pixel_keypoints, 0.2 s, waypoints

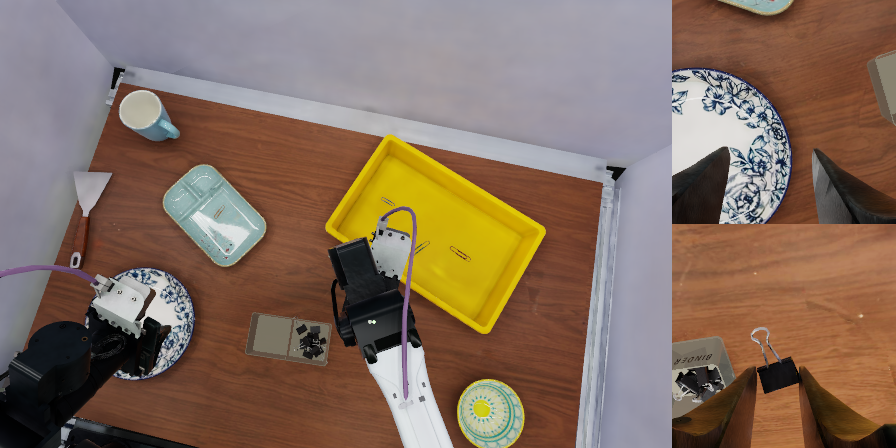R 54 145 746, 11 -3 99, 96 27 -9, 22. L -285 153 661, 29 -44 85, 90 43 -9, 45. Camera 882, 0 -21 -98

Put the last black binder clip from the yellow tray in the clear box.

R480691486483652486495657490 L263732509342665507305633508
